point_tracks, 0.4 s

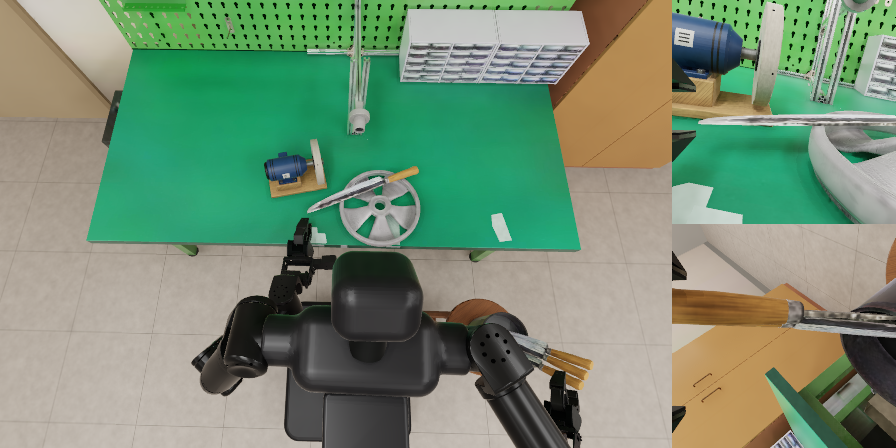R 689 467 1093, 49 -64 59, -57 -75 -34, 89. L -105 -1 1290, 14 -81 57, 18 58 79, 29. Camera 1283, -1 -32 -95
0: (561.7, 418.8, 1.022)
1: (573.2, 391.2, 1.112)
2: (560.1, 369.1, 1.075)
10: (299.5, 252.9, 1.222)
11: (307.8, 227.7, 1.309)
12: (304.4, 219.5, 1.270)

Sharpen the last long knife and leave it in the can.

0: (561.3, 422.3, 1.017)
1: (572.8, 394.4, 1.106)
2: (559.4, 372.1, 1.069)
10: (299.6, 252.9, 1.221)
11: (307.8, 227.7, 1.309)
12: (304.4, 219.5, 1.270)
